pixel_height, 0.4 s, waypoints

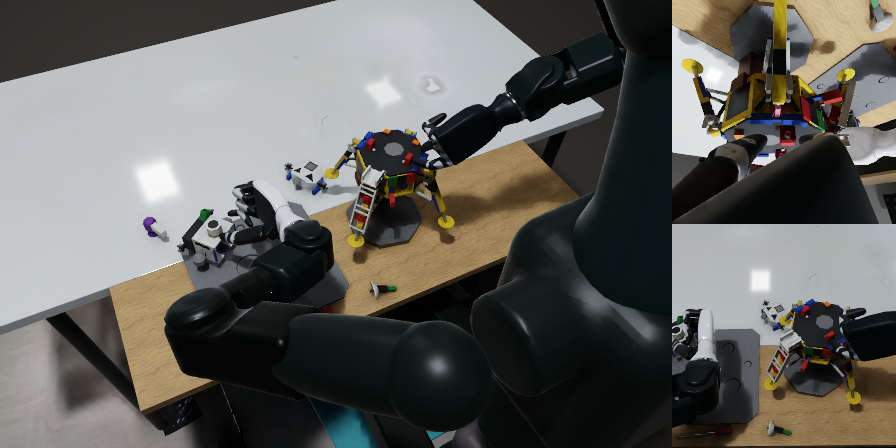R 148 680 705, -61 75 24, -41 -4 -91, 29, tips -30 57 214, -22 101 208, -28 67 143, -46 80 131, -69 89 130. L -204 801 648, -85 49 22, 22 -4 97, 41, tips 5 61 219, 0 122 214, 16 73 153, 34 84 140, 58 94 142. Camera 901, 0 78 63, 100 0 0

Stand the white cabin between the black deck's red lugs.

R426157227500498499508t500500500i500499500 L226223100500500500499t500500500i500499500m500500500
